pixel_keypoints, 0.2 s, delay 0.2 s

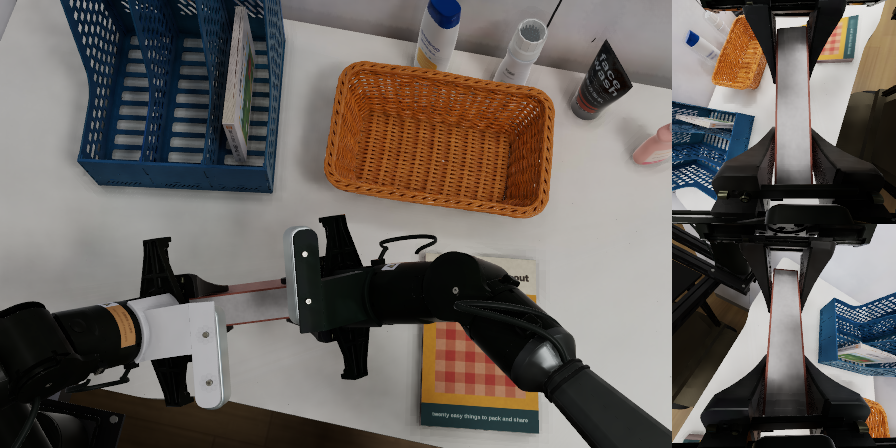R -42 80 746, -70 11 70, -14 -99 1, 34. L -126 91 739, 52 -6 85, 14 99 -1, 34. Camera 937, 0 -31 -95

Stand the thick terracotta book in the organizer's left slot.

R543606499466666499456560499 L296658499385656500379596499
